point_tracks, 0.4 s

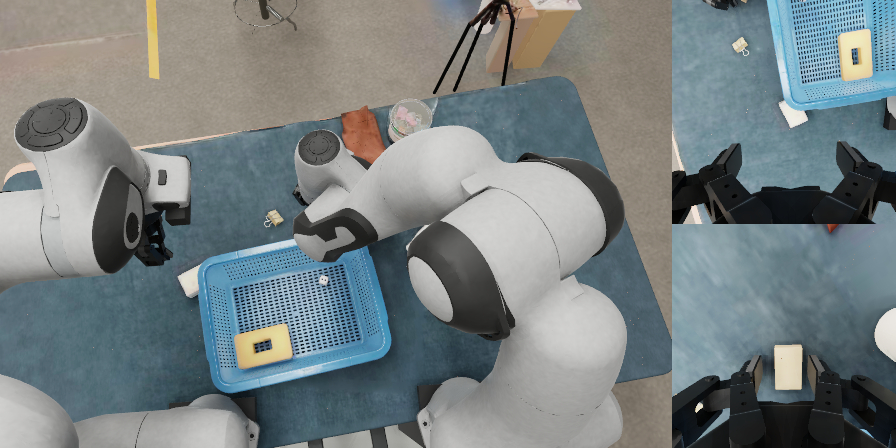R -26 -24 1097, 1 31 95, 91 39 -13, 41. L -273 6 782, 1 32 95, 8 94 -32, 85. Camera 1058, 0 -31 -95
0: (322.9, 194.0, 0.983)
1: (312.3, 208.2, 1.101)
2: (337.0, 218.8, 1.093)
10: (136.7, 200.6, 0.669)
11: (165.5, 259.3, 0.766)
12: (167.4, 197.5, 0.799)

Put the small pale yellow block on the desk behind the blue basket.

0: (323.5, 194.4, 0.981)
1: (312.8, 208.8, 1.099)
2: (337.6, 219.3, 1.091)
